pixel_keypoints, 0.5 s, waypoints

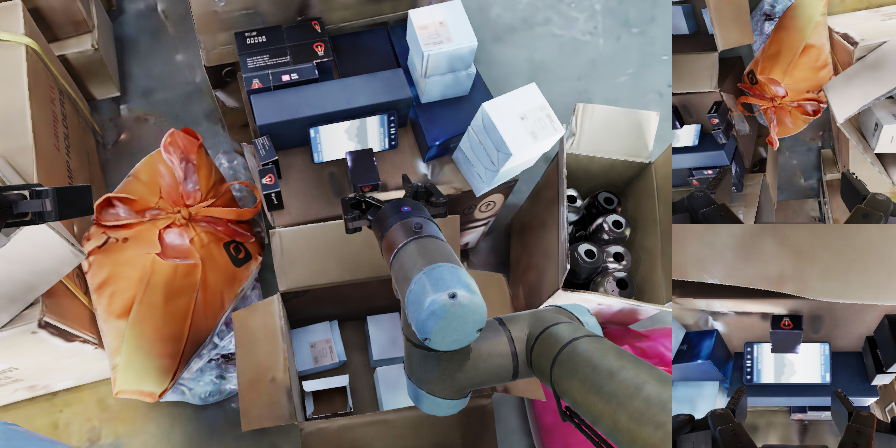R 66 -55 810, -15 -47 87, -98 17 -8, 70. L -289 -21 526, -3 -10 100, -100 7 -2, 88. Camera 1200, 0 -41 -91

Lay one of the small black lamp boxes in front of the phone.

R566501493575437494516452494 L129481500150473500256462500
